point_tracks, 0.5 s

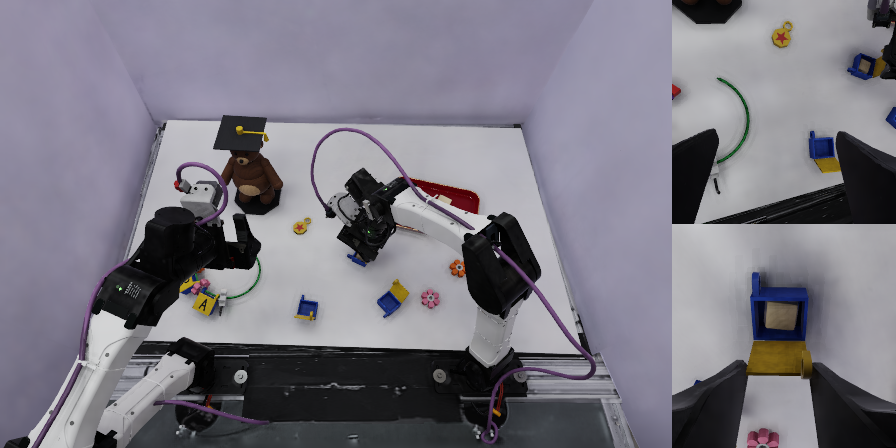R 83 62 996, -24 38 89, 48 -75 45, 43. L -196 35 793, 32 -38 87, 95 6 -32, 87. Camera 949, 0 -52 -86
0: (387.2, 231.3, 0.889)
1: (364.2, 259.5, 0.981)
2: (375.6, 239.5, 1.010)
10: (197.6, 271.7, 0.689)
11: (259.8, 243.9, 0.776)
12: (212.1, 239.7, 0.811)

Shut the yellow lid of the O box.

0: (361.0, 220.5, 0.901)
1: (361.1, 259.5, 0.982)
2: (372.1, 240.1, 1.010)
10: (197.6, 271.7, 0.689)
11: (259.8, 243.8, 0.776)
12: (212.0, 239.6, 0.810)
